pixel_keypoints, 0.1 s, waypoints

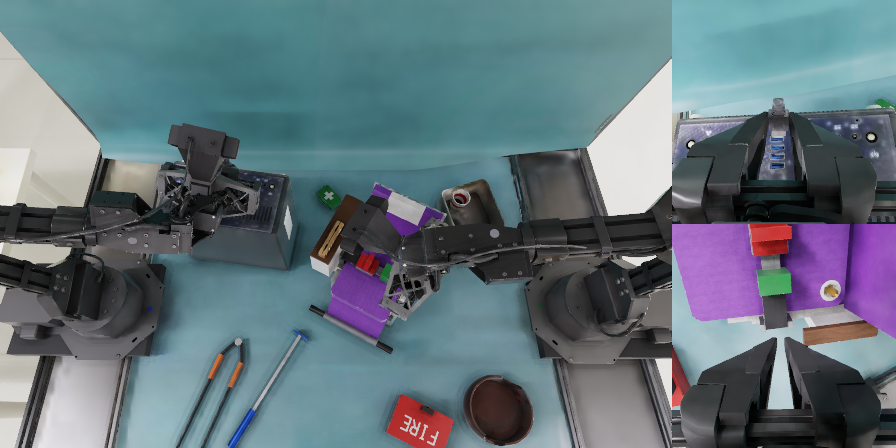R 124 86 681, 2 27 96, 53 -82 21, 5. L -193 -98 711, 4 -52 85, 98 21 8, 15. Camera 860, 0 -42 -91

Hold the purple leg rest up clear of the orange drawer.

R606643511577626519589601511 L368466501396418500385415501
